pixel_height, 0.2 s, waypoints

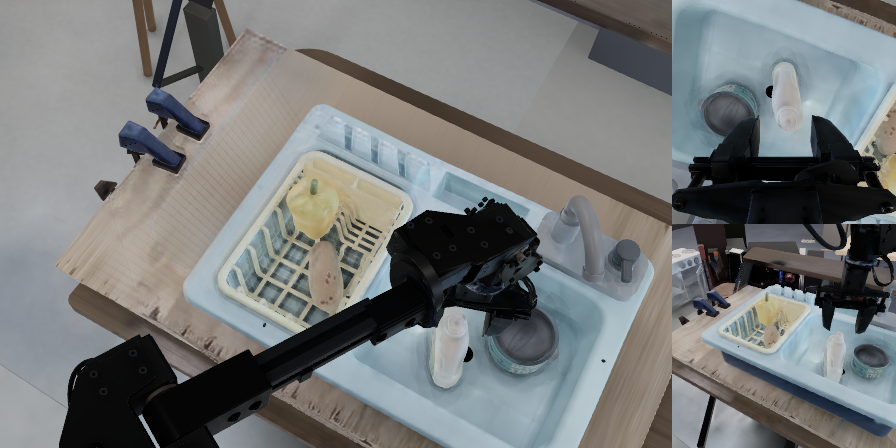R 112 688 267, 0 100 1, -98 0 20, 43. Camera 840, 0 89 46, 100 0 0

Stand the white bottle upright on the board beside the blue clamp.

R456323127498500502457
